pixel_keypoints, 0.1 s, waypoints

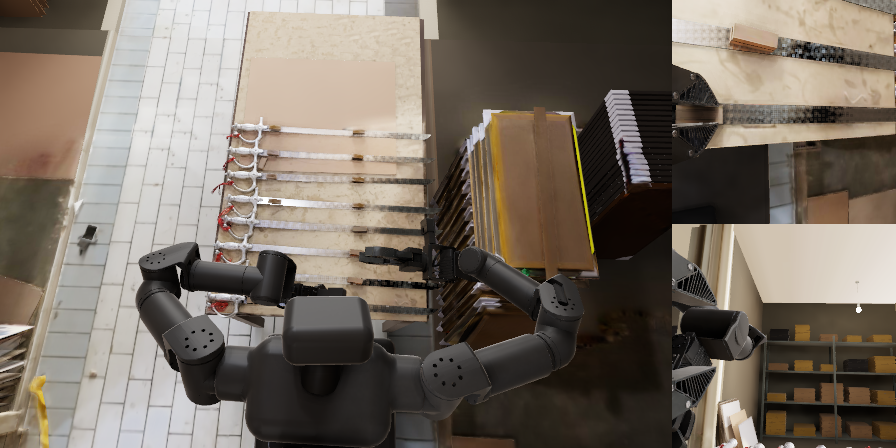R 76 83 1107, -98 -14 -17, -21 29 93, 57. L 1 252 1268, 50 30 81, -7 95 -30, 17. Camera 1313, 1 -31 -95

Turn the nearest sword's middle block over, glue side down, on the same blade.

R569554500532541497523551504 L479613504500629504501616502
